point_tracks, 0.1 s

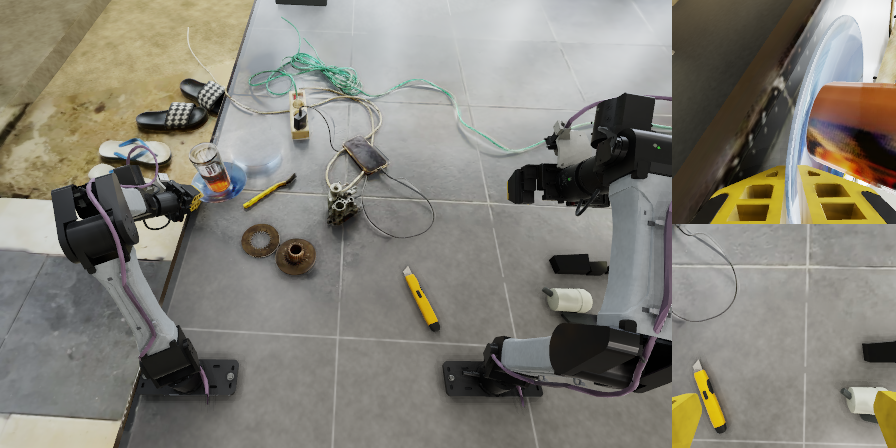R 383 -57 693, -1 9 100, 100 3 1, 94. L -378 -75 1031, 52 -23 82, 37 -81 -46, 5. Camera 861, 2 -53 -85
0: (587.9, 179.4, 0.574)
1: (512.8, 192.1, 0.693)
2: (574.3, 193.9, 0.694)
10: (158.8, 204.8, 0.933)
11: (199.4, 192.7, 1.026)
12: (197.6, 200.4, 1.037)

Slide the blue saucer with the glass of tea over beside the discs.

0: (587.9, 179.3, 0.574)
1: (512.8, 192.1, 0.692)
2: (574.3, 193.8, 0.694)
10: (148.5, 219.3, 0.907)
11: (191.3, 207.2, 1.001)
12: (189.8, 213.4, 1.010)
